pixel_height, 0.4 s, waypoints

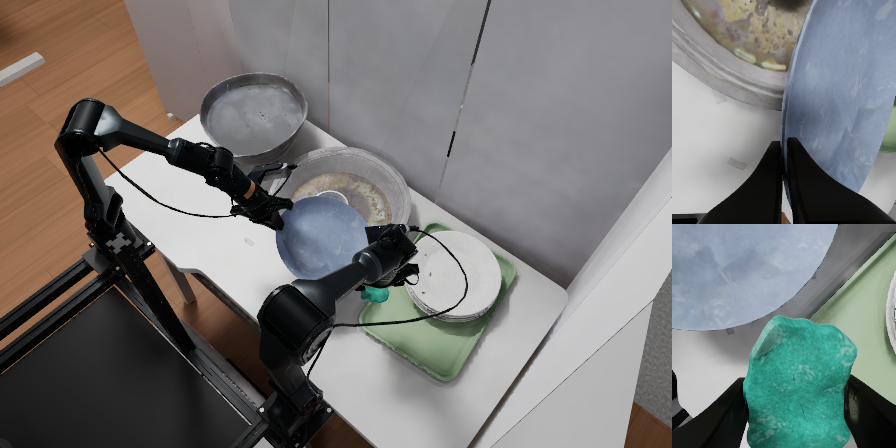R 77 1025 530, -13 97 18, 98 10 17, 56. L -136 1034 687, 47 88 -6, 85 -47 -22, 4. Camera 1198, 0 83 55, 100 0 0

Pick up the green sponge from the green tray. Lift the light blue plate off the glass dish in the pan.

R353273176506507505483 L289238167502519482496
